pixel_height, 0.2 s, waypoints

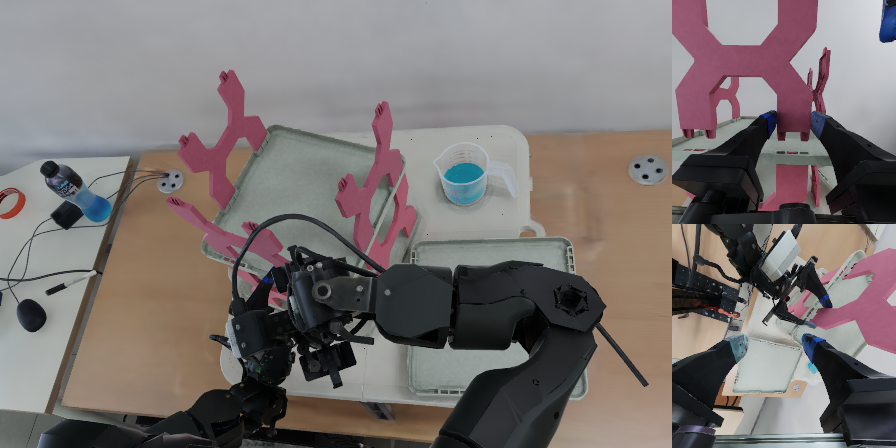R -204 698 248, -36 91 18, -26 -29 92, 66. L -247 754 347, 37 -50 79, 91 0 -42, 41. Camera 993, -20 86 48, 97 23 0

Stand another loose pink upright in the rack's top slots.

R308324295500500500501 L292275237498499500459
